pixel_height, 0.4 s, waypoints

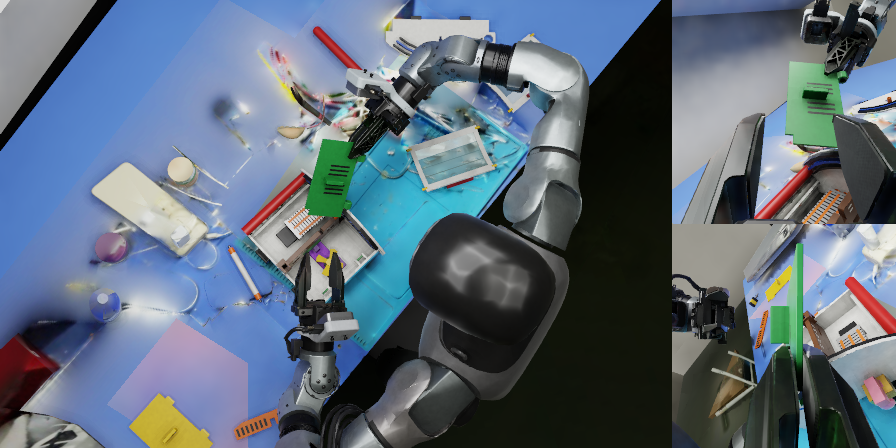R 25 1019 295, -67 23 -71, -38 71 59, 3. L -21 1014 130, 5 -22 97, 91 41 5, 38. Camera 1206, 0 98 18, 100 0 0

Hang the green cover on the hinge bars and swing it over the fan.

R359163184504490502497 L322267192499500498501
